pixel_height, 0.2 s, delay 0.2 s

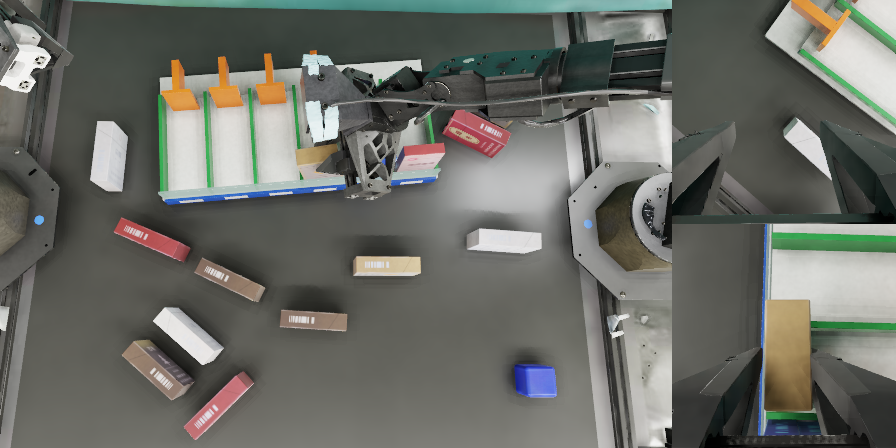R 1 573 211, -59 80 -8, -13 0 99, 19. L -298 461 302, 32 90 31, 68 0 -73, 42. Camera 677, 4 98 21, 100 -4 0

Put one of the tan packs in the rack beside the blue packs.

R323157102498503501487 L049040216500500500501
